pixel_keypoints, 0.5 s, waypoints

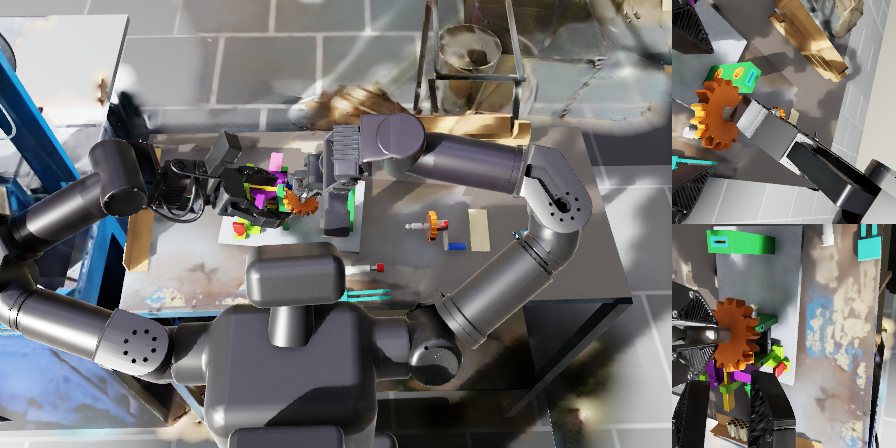R -62 -69 1190, -33 17 93, -94 -7 -33, 16. L -103 -49 1199, 78 9 62, 34 76 -55, 93. Camera 1276, 0 -52 -85

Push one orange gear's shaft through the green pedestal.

R484426498470449496461448500 L399453500459497499442433501
